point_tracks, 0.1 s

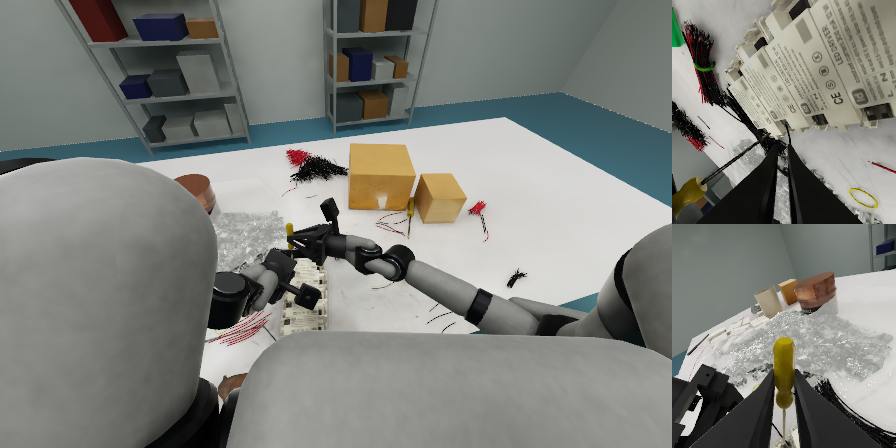R -105 33 576, -97 -15 21, 25 -39 89, 17. L -126 125 589, 10 16 98, -46 88 -10, 8. Base. Camera 573, 1 -69 -73
0: (340.9, 246.2, 0.552)
1: (289.8, 241.2, 0.560)
2: (296.0, 234.5, 0.593)
10: (266.8, 277.0, 0.472)
11: (282.7, 279.3, 0.588)
12: (288.3, 269.0, 0.591)
base: (0.000, 0.000, 0.000)

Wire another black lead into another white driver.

0: (341.2, 243.5, 0.545)
1: (291.0, 237.0, 0.561)
2: (294.4, 233.4, 0.579)
10: (264.0, 269.7, 0.460)
11: (280.5, 272.2, 0.577)
12: (286.0, 262.1, 0.579)
